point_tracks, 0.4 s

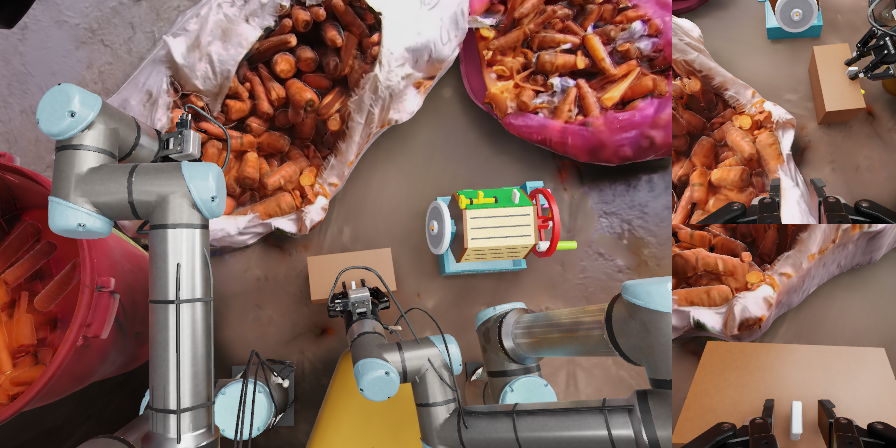R 42 146 1107, -10 -43 90, 99 -15 4, 39. L -244 -80 891, 34 22 92, 2 97 -24, 28. Camera 1256, 1 -24 -97
0: (361.3, 317.4, 0.999)
1: (341.3, 288.4, 1.105)
2: (366.2, 284.5, 1.108)
10: (163.5, 159.6, 0.781)
11: (205.8, 193.5, 0.885)
12: (207.0, 169.2, 0.897)

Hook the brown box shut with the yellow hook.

0: (351.8, 319.4, 0.947)
1: (334.2, 304.2, 1.065)
2: (359.5, 300.8, 1.067)
10: (163.5, 159.5, 0.781)
11: (205.8, 193.4, 0.885)
12: (207.0, 169.2, 0.897)
